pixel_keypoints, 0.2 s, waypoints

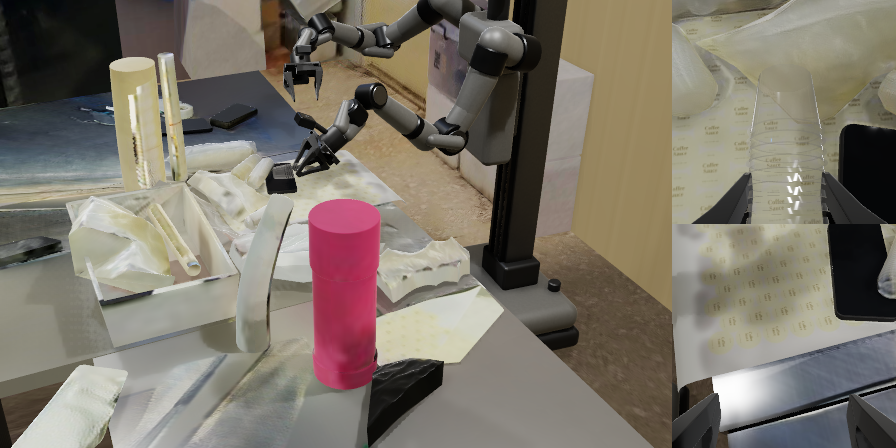R -83 -348 2282, 14 91 -40, -99 9 -14, 60. L -90 -132 2019, -76 65 9, -31 -47 83, 31. Base. Camera 972, 0 -87 -50

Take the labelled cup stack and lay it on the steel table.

R464259497486311498454315496 L504366497465408497466414509 B500500500
